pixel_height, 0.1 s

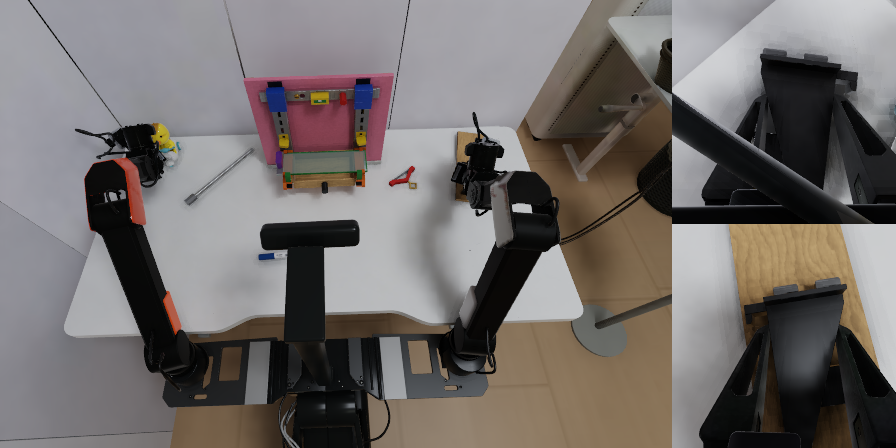R 368 770 598, 29 62 73, 93 2 -38, 41. L -576 783 652, -57 60 55, 68 -3 74, 41. Camera 806, -1 87 49, 100 1 0

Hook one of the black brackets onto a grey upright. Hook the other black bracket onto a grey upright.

R473171040501500500487 L140163025500500500487
